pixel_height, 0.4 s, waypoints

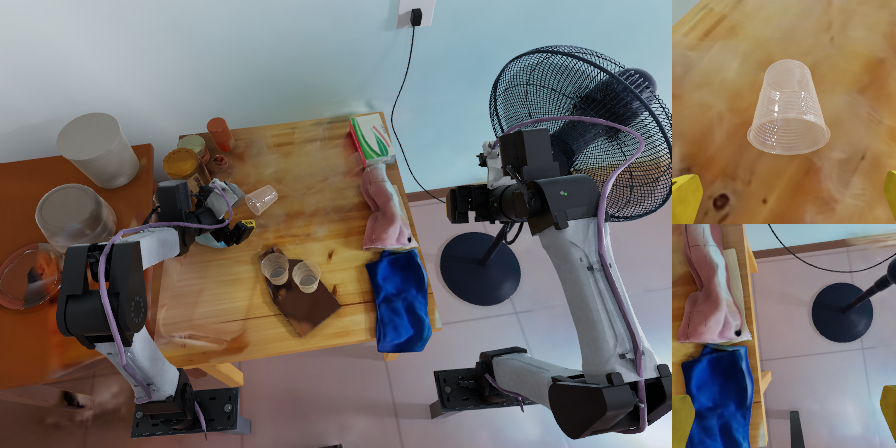R 258 650 401, -5 86 51, 100 1 8, 94. L -258 855 521, 51 58 63, 68 17 -71, 94. Camera 903, -2 87 49, 100 2 0

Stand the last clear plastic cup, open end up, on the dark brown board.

R483205253500500500501 L254204004500500500501
